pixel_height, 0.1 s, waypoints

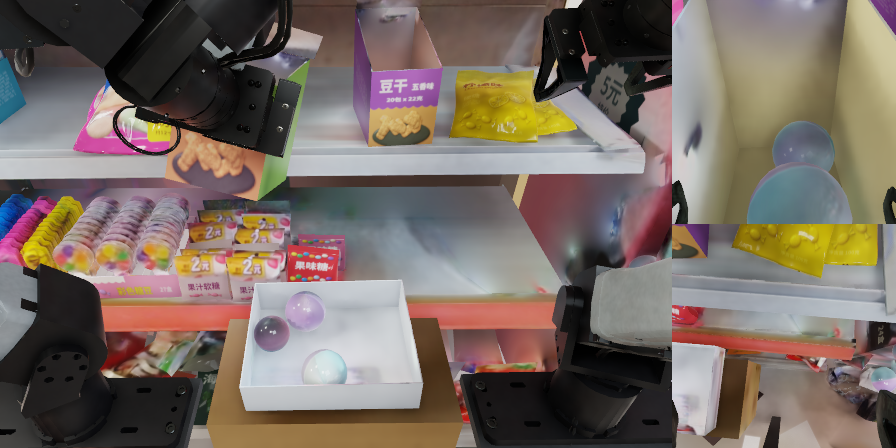R 253 160 443, -9 81 58, 99 0 15, 97. L -103 190 441, 6 54 84, 96 19 -19, 94. Camera 306, 0 60 80, 100 0 0

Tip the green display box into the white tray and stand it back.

R590085145501499500501 L245118116492517499494
